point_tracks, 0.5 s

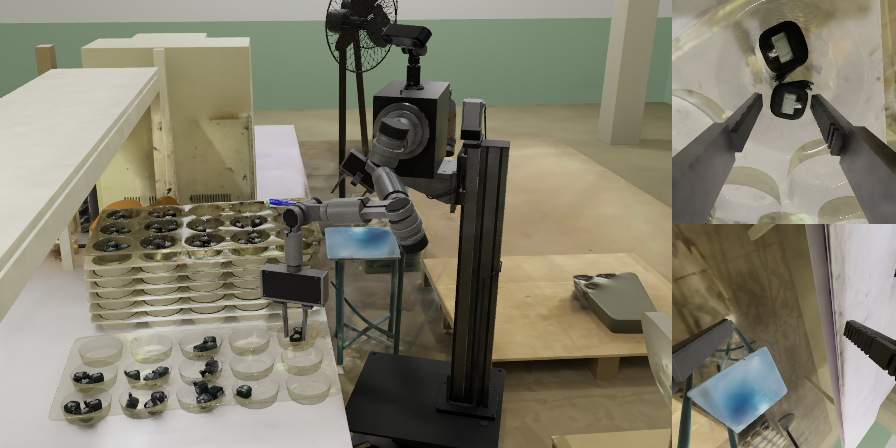R 32 -98 2785, -52 73 43, -80 -59 4, 92. L -101 272 1835, 0 94 35, 96 10 -27, 41. Base. Head 59 43. Camera 921, 0 -94 -34
0: (361.6, 173.6, 2.733)
1: (356.4, 206.7, 2.783)
2: (332.5, 189.1, 2.787)
10: (294.5, 290.0, 1.793)
11: (307.0, 335.6, 1.827)
12: (284.0, 332.2, 1.843)
base: (0.000, 0.000, 0.000)
head: (1.036, 0.752)

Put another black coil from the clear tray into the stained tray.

10: (294.4, 291.7, 1.795)
11: (307.1, 337.2, 1.829)
12: (284.0, 333.8, 1.845)
